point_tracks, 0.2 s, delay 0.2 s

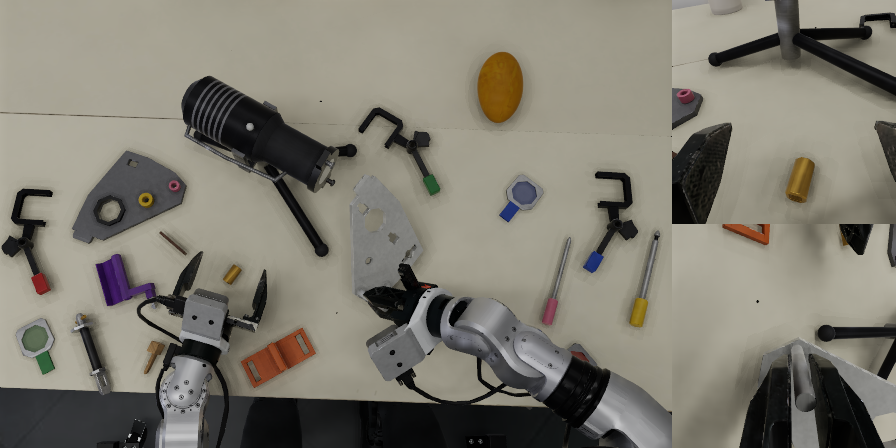R 47 97 764, -66 -7 75, -45 -77 -46, 8. L -141 60 802, 24 -85 46, 96 28 2, 82. Camera 840, 0 -25 -97
0: (448.1, 317.7, 0.674)
1: (377.6, 307.7, 0.771)
2: (368.5, 292.2, 0.758)
10: (199.7, 354.6, 0.746)
11: (267.4, 279.7, 0.803)
12: (194.1, 258.2, 0.800)

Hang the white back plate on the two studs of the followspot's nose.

0: (460.9, 307.2, 0.701)
1: (373.3, 285.6, 0.768)
2: (370.0, 276.1, 0.754)
